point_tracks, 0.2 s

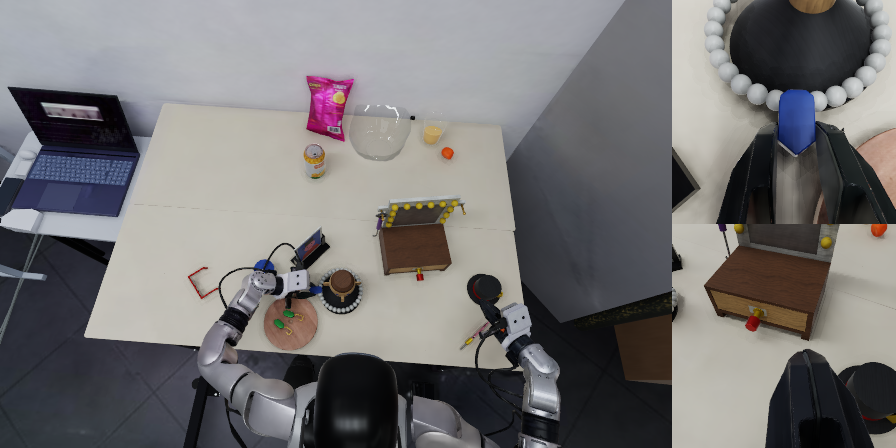R 341 185 827, -38 -59 72, 91 -37 17, 0. L -66 183 986, 77 22 60, 6 91 -41, 20. Camera 1001, 1 -40 -92
0: (522.2, 346.8, 0.741)
1: (479.7, 305.4, 0.825)
2: (486.9, 301.9, 0.829)
10: (274.4, 284.9, 0.914)
11: (312.4, 297.3, 0.978)
12: (312.0, 283.1, 0.995)

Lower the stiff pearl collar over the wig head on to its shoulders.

0: (522.2, 346.9, 0.741)
1: (479.8, 305.4, 0.825)
2: (487.0, 301.9, 0.829)
10: (274.9, 286.3, 0.916)
11: (312.8, 301.5, 0.977)
12: (312.3, 282.3, 0.999)
